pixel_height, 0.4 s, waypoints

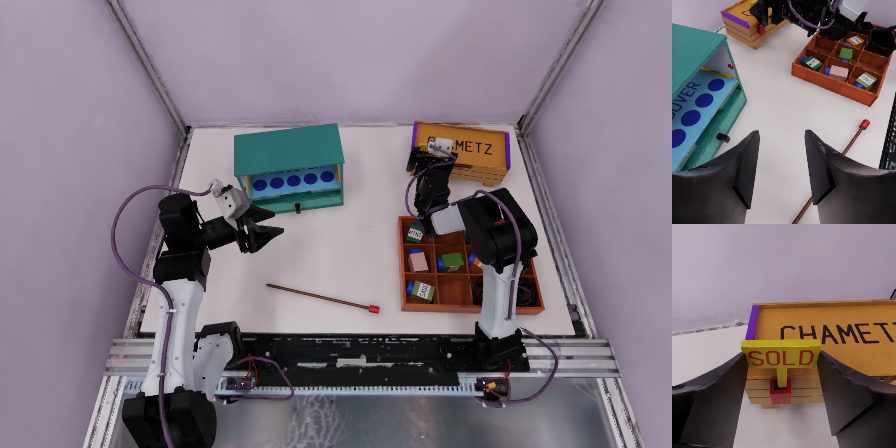R 244 805 685, 20 -10 97, 98 2 -20, 66. L -152 692 396, 87 14 47, 48 -1 -88, 43. Camera 954, -2 87 49, 100 2 0

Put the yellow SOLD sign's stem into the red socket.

R427156122497499499459 L274222262500500500501
